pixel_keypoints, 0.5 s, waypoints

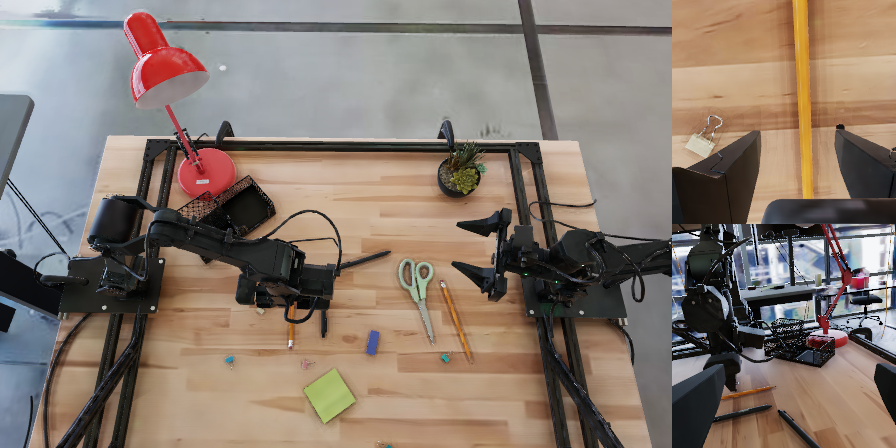R 232 39 889, -97 -23 7, 23 -84 48, 80. L -104 166 1015, 0 40 92, 100 7 -3, 38. Camera 1029, 0 -41 -91

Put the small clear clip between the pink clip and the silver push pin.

R687554500620566500626498500 L419600496439637489417610503
